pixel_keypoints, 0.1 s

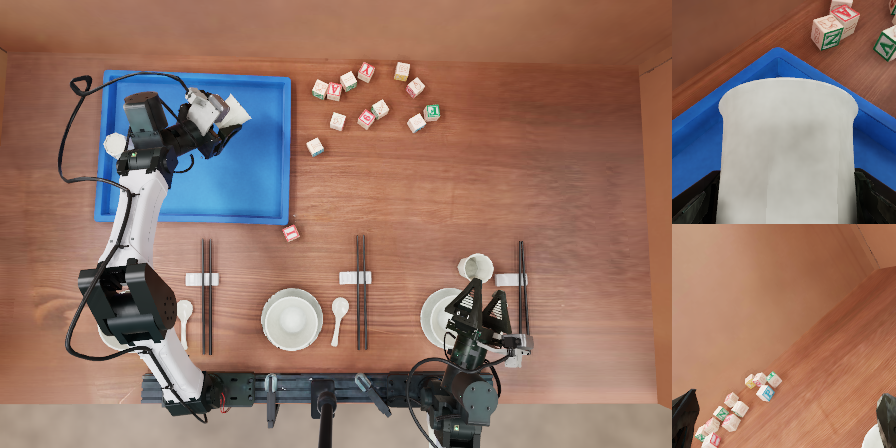R 284 127 739, 35 -94 8, 71 31 63, 91. L -234 -228 858, 59 -50 63, 66 75 -3, 57. Camera 940, 3 -8 -100

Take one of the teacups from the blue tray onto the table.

R631694500637592500665611500 L357383480409361483398342481
